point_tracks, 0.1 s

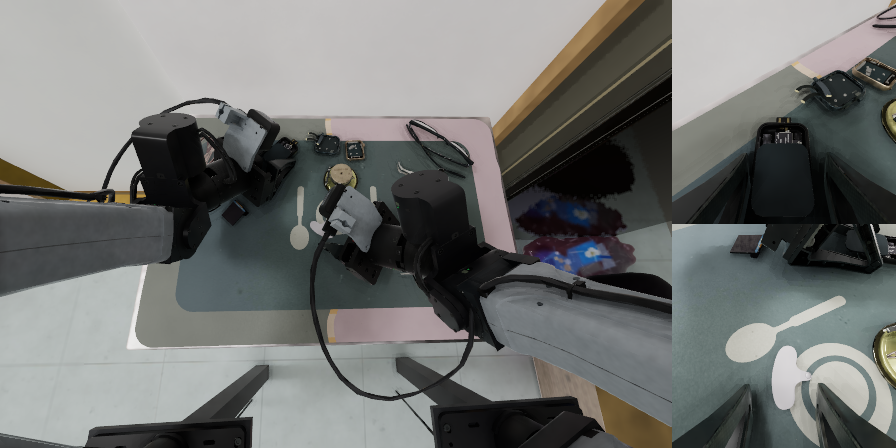R -5 16 456, -72 -13 68, 43 -85 30, 44. L -101 -118 494, 54 -48 69, 77 61 -19, 52. Camera 453, 4 -30 -95
0: (398.8, 248.2, 0.374)
1: (323.9, 252.0, 0.446)
2: (341.4, 217.4, 0.465)
10: (219.8, 182.1, 0.412)
11: (292.8, 167.4, 0.488)
12: (262.1, 143.8, 0.501)

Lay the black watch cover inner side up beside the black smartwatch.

0: (398.8, 248.3, 0.374)
1: (323.8, 252.3, 0.446)
2: (341.5, 217.2, 0.465)
10: (212.6, 185.3, 0.403)
11: (288.0, 170.7, 0.480)
12: (256.9, 146.0, 0.492)
